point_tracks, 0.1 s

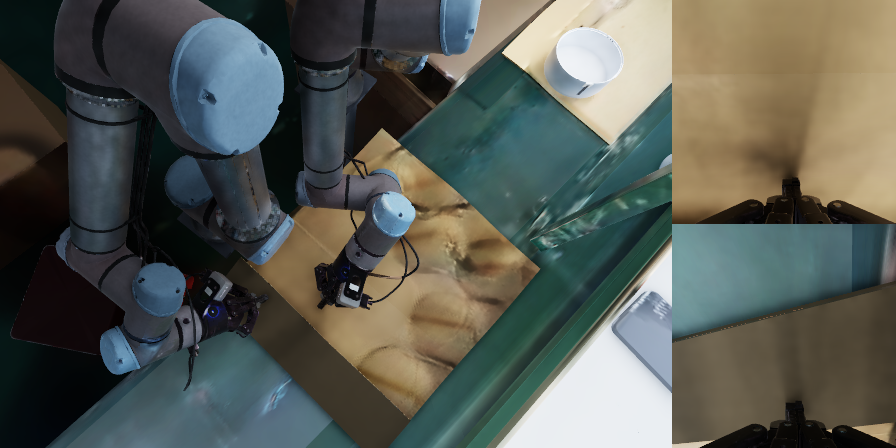R -167 168 880, 62 -13 78, -48 -84 24, 0. L -28 182 902, -45 68 57, 73 65 -19, 0. Camera 938, 0 -27 -96
0: (215.3, 315.6, 0.787)
1: (263.2, 303.0, 0.877)
2: (259.3, 295.0, 0.882)
10: (348.7, 271.4, 0.834)
11: (327.2, 306.5, 0.900)
12: (320.8, 300.4, 0.904)

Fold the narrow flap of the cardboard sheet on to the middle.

0: (218.3, 314.0, 0.792)
1: (265.5, 301.5, 0.883)
2: (261.7, 293.6, 0.887)
10: (348.4, 271.1, 0.835)
11: (327.1, 306.0, 0.903)
12: (320.6, 299.8, 0.906)
